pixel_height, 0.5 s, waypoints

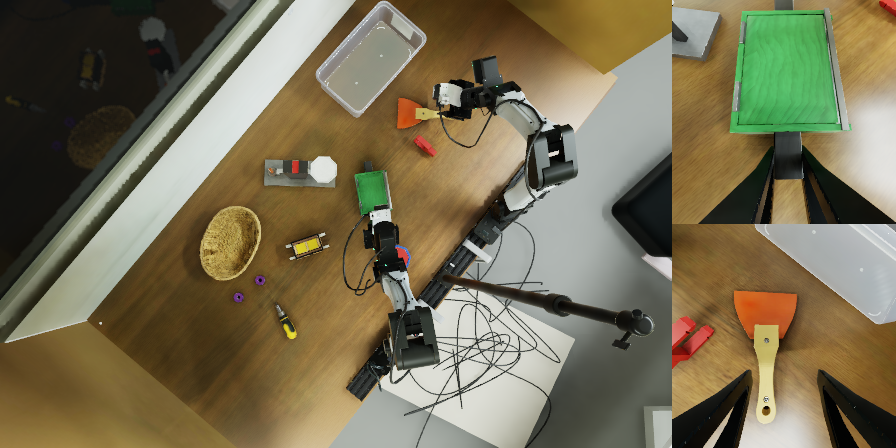R 319 1349 440, -55 82 15, 8 -13 99, 61. L 124 1394 91, -9 77 63, 99 0 15, 22. Camera 1424, 0 100 6, 100 0 0

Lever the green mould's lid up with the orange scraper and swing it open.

R440106056498497502501 L377222026497501500478
